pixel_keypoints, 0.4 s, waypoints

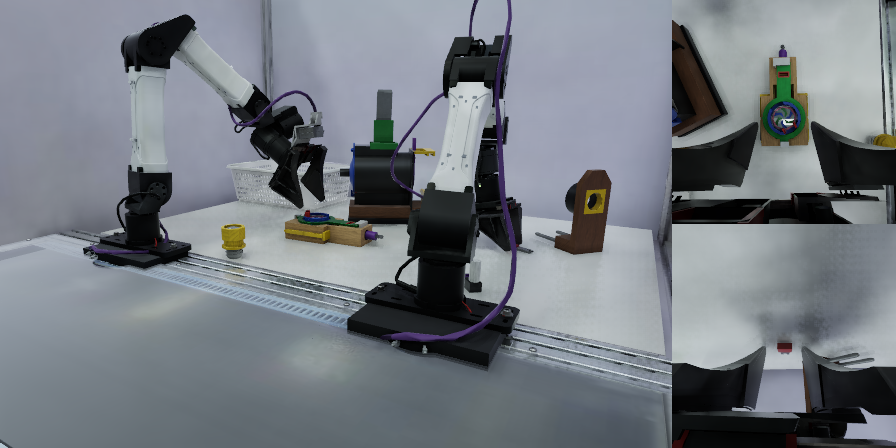R 358 37 995, 15 98 11, 65 -18 74, 57. L -56 -60 1075, 71 65 -26, -50 21 -84, 85. Camera 284, 0 -97 -23

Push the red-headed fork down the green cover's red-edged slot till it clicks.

R665443500663535499678522504 L439411500461466497488455502
